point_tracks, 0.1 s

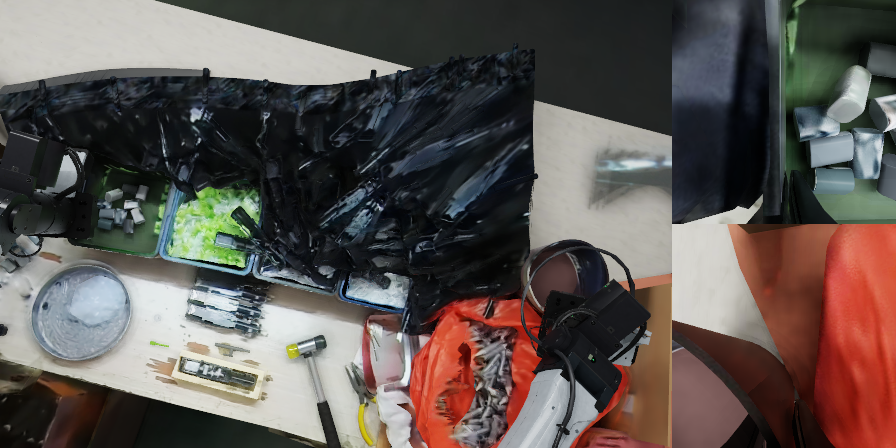R 367 150 845, 35 -5 94, -17 98 12, 15. L -403 -13 836, 0 2 100, 100 8 0, 3. Camera 890, 13 -25 -96
0: (567.8, 335.0, 0.733)
1: (565.1, 306.4, 0.843)
2: (560.3, 326.8, 0.847)
10: (43.3, 213.5, 0.716)
11: (92.2, 216.7, 0.836)
12: (77.9, 215.5, 0.836)

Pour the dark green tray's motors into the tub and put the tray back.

0: (567.8, 335.1, 0.733)
1: (564.6, 308.4, 0.843)
2: (560.7, 325.0, 0.847)
10: (41.1, 216.8, 0.712)
11: (89.7, 220.5, 0.832)
12: (77.2, 219.4, 0.832)
